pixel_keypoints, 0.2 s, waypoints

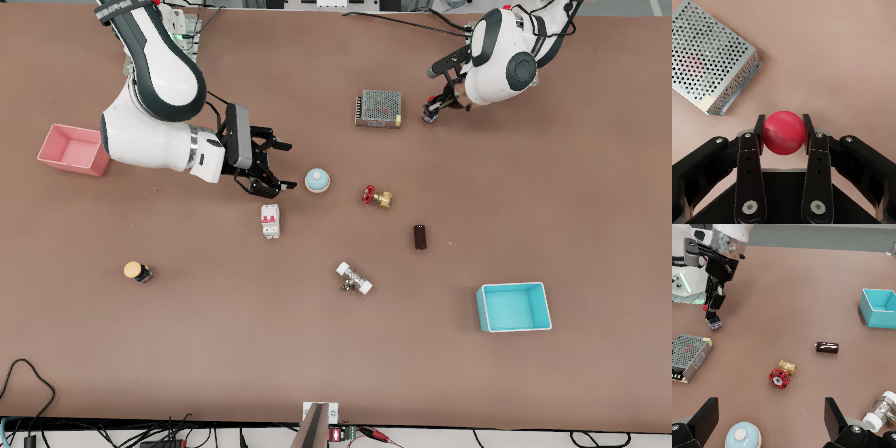R -92 -122 878, 82 7 57, 14 94 -31, 88. L 267 -330 1129, -25 -10 96, 84 -51 17, 39. Camera 1041, 1 -31 -95

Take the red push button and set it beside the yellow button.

R404401499455380501460451498 L627282423602297428597303433
